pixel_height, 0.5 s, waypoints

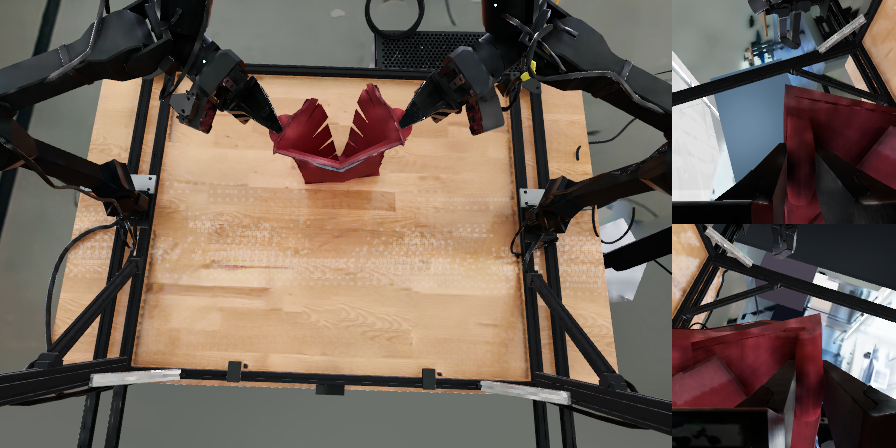R 99 504 276, -80 18 -58, 3 -94 -33, 12. L -81 517 275, 74 19 -64, 3 95 31, 12. Camera 913, 1 97 25, 100 -1 0

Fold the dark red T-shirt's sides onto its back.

R400143389507494495488 L280149374507507504488
